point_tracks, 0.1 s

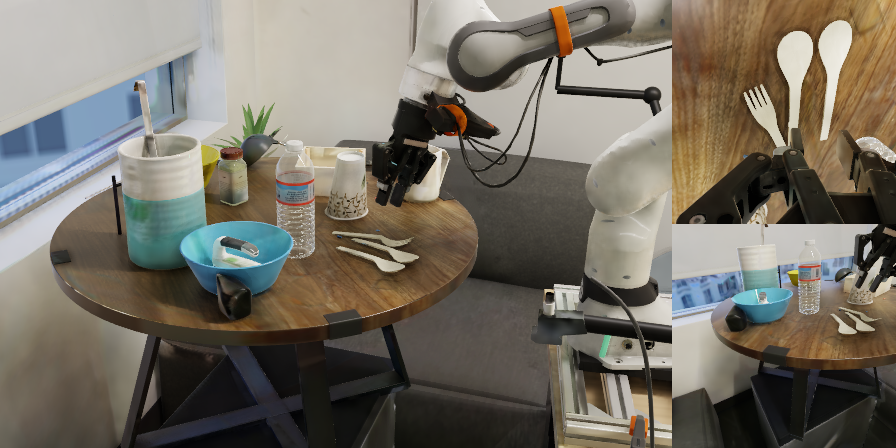R 90 -42 1350, -29 92 27, -71 -2 -70, 34. Camera 590, 0 -92 -39
0: (412.9, 130.5, 1.318)
1: (400.7, 199.3, 1.369)
2: (379.1, 197.9, 1.331)

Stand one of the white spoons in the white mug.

0: (407.6, 149.4, 1.282)
1: (393.5, 210.9, 1.357)
2: (370.7, 214.1, 1.320)
